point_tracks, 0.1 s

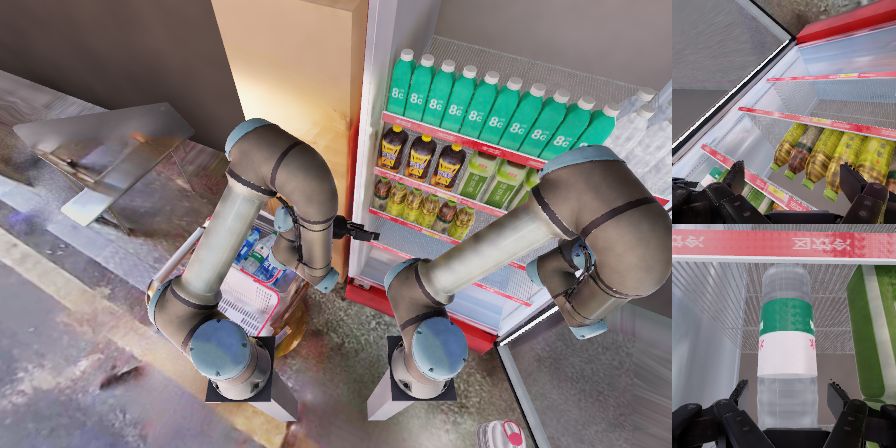R 724 -77 1107, 38 -50 78, -91 -36 22, 75. L 113 26 1186, 84 13 52, -46 -30 83, 87. Camera 1009, 0 -53 -85
0: (581.1, 217.9, 1.014)
1: (592.4, 204.0, 1.097)
2: (559.3, 193.2, 1.118)
10: (339.7, 227.2, 1.124)
11: (362.2, 226.9, 1.231)
12: (380.2, 237.5, 1.142)

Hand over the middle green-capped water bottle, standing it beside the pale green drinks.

0: (584.4, 226.4, 0.975)
1: (598.2, 212.1, 1.056)
2: (559.4, 199.2, 1.079)
10: (339.7, 227.2, 1.124)
11: (362.2, 226.8, 1.231)
12: (380.2, 237.5, 1.141)
